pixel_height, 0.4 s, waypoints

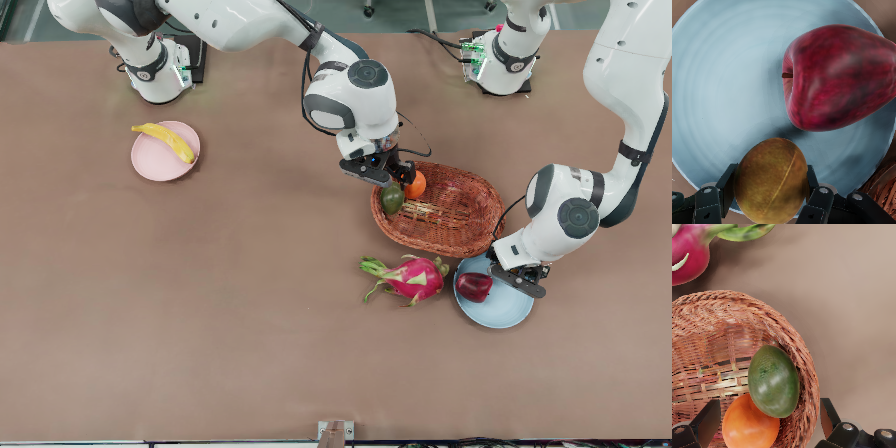R 107 916 454, 19 98 -12, -87 22 44, 80. L 401 1009 256, 1 100 0, -88 1 47, 55. Camera 1045, -2 94 35, 100 2 0

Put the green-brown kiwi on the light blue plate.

R389182123497501501499 L504271029501501500460
